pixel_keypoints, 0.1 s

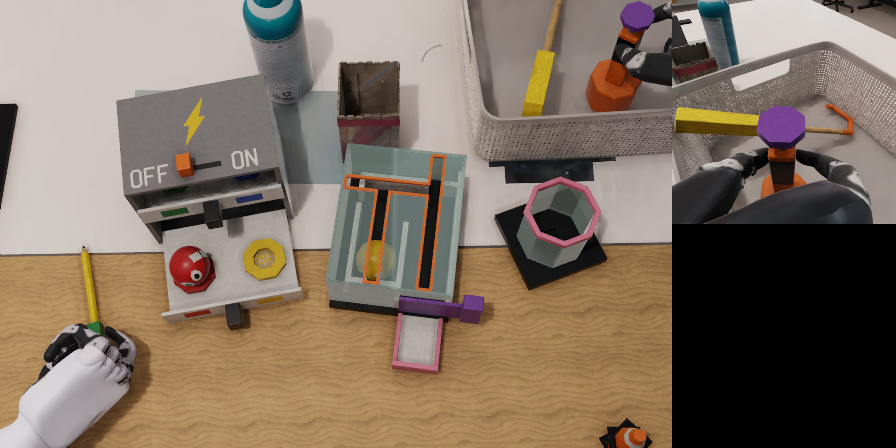R 300 -191 855, -69 -22 69, 52 -81 26, 18, tips -16 96 167, -15 140 176, -33 104 137, -39 104 115, -53 104 115. L -261 123 882, -20 -41 89, 96 -24 11, 26, tips 42 108 147, 41 162 145, 50 117 106, 63 116 91, 86 113 82. Camera 876, -6 -38 -92

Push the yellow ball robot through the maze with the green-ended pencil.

R882241507782241510790220504t500499500i500501500 L252775514284666513236684512t500501500m500500500r500500500
